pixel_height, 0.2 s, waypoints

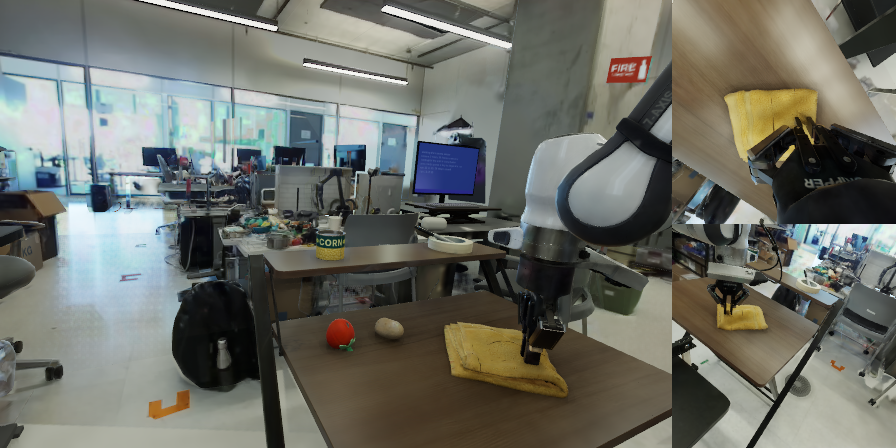R 336 288 490, 1 100 2, -27 2 -96, 16. Camera 335, 1 18 98, 100 -6 0

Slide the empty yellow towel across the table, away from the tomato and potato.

R530343047497498501485
